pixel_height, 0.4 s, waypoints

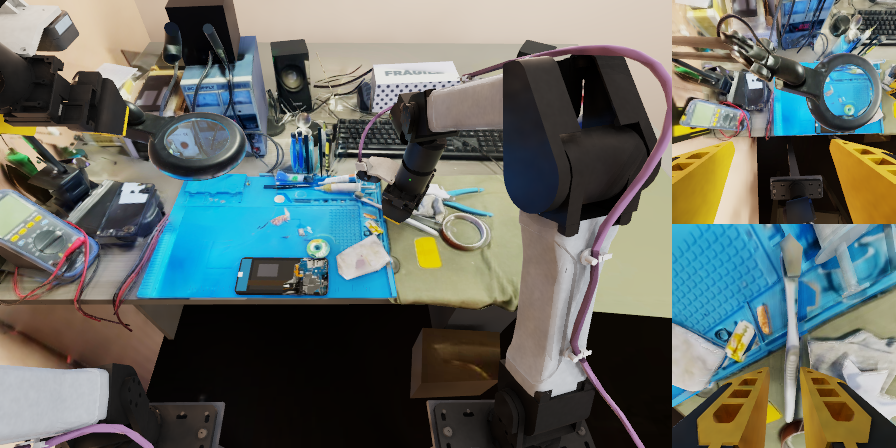R 122 533 455, -14 99 4, 49 4 87, 26. L -308 244 339, -1 89 46, 100 1 -1, 93. Camera 560, 0 78 62, 100 0 0

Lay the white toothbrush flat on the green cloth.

R395213016504500500498
